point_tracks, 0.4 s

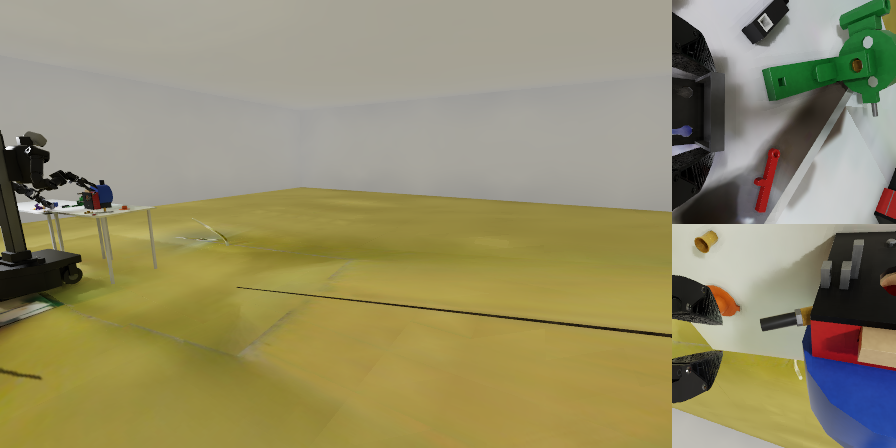R -2493 -358 3280, 53 48 70, 17 -87 47, 25. L -3150 -181 3517, 66 63 41, 37 20 -91, 68. Camera 562, 0 -98 -21
0: (83.1, 182.9, 3.196)
1: (94.5, 191.3, 3.269)
2: (96.8, 187.7, 3.290)
10: (41.7, 200.6, 3.469)
11: (51.1, 208.3, 3.478)
12: (54.6, 207.2, 3.557)

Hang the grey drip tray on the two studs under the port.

0: (83.1, 182.9, 3.196)
1: (94.5, 191.3, 3.269)
2: (96.9, 187.7, 3.291)
10: (41.0, 197.1, 3.461)
11: (51.4, 204.6, 3.488)
12: (53.2, 204.0, 3.531)
